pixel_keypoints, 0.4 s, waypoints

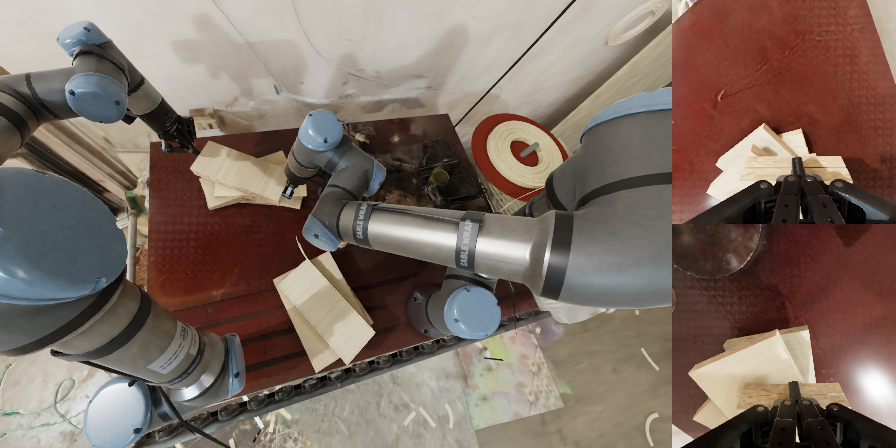R -140 -109 723, -37 22 90, -34 87 -35, 0. L -424 -218 723, 16 41 90, 33 -88 34, 0. Camera 776, 11 -33 -94

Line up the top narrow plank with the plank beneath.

R464426518455447513454451517 L333353531364395526361403526
